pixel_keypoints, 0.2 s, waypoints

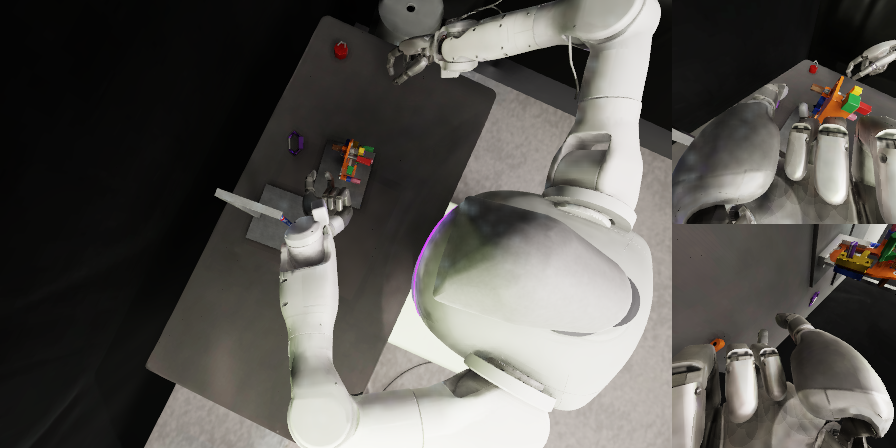R 166 -422 1052, -44 48 76, 15 87 -46, 23, tips -51 -71 198, -48 -100 197, -29 -70 100, -9 -76 95, 8 -85 85. L -37 -122 902, -13 -98 14, 76 -1 64, 30, tips -47 77 194, -44 114 194, -23 78 97, -4 79 90, 17 85 83. Camera 1089, 0 -9 -100

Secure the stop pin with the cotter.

R581223495555265501560286503t500499500i500501500 L491497500494427502476425497t500500500i500500500m500500500
